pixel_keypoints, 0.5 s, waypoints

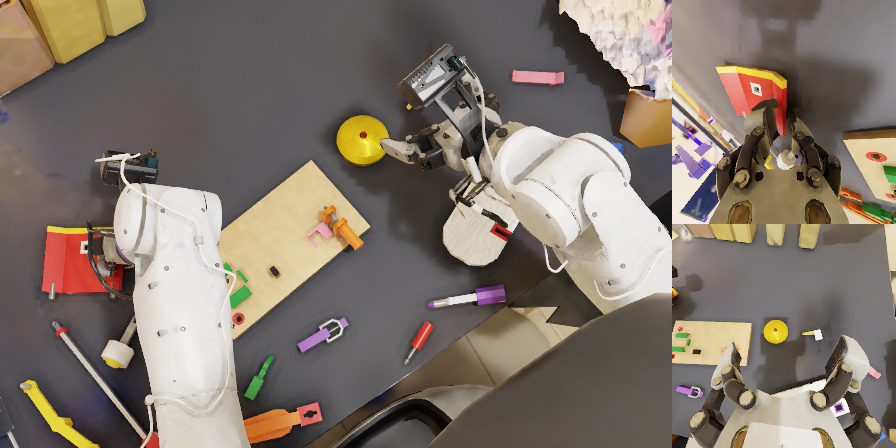R 101 -141 902, -55 -44 71, 74 -66 16, 120. L -297 47 1004, -47 19 86, 88 11 46, 11. Camera 1001, 0 -27 -96

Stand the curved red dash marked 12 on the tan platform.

L305522466291545467277544472
